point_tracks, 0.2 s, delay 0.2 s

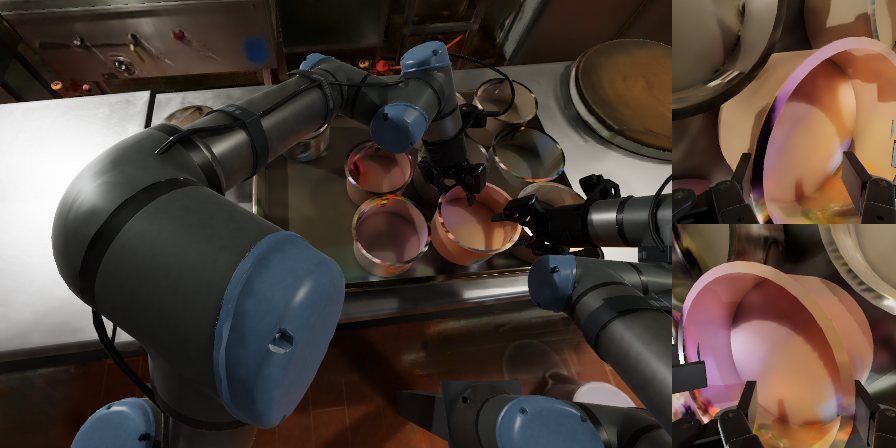R 351 11 681, -41 6 91, 64 73 24, 63. L 266 -57 715, 41 68 61, 65 25 -72, 62. Camera 766, 0 -44 -90
0: (564.8, 226.5, 0.571)
1: (494.1, 214.9, 0.671)
2: (514.5, 243.7, 0.691)
10: (446.5, 153.5, 0.643)
11: (475.2, 201.9, 0.686)
12: (441.0, 194.6, 0.745)

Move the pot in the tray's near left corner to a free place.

0: (559.7, 229.3, 0.583)
1: (490.9, 217.4, 0.681)
2: (510.5, 245.1, 0.702)
10: (445.5, 159.1, 0.655)
11: (474.1, 206.4, 0.698)
12: (440.7, 199.0, 0.757)
